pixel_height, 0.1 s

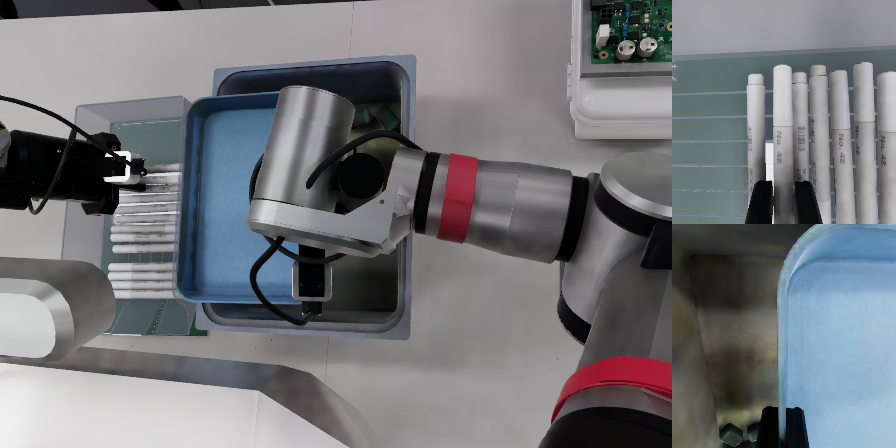R -210 701 121, -23 97 0, -97 -23 2, 2. L -542 817 208, 40 91 5, -1 6 -100, 12. Camera 856, -26 96 15, 97 26 0

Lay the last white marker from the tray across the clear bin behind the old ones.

R318214154500500500498 L136178039500500499498
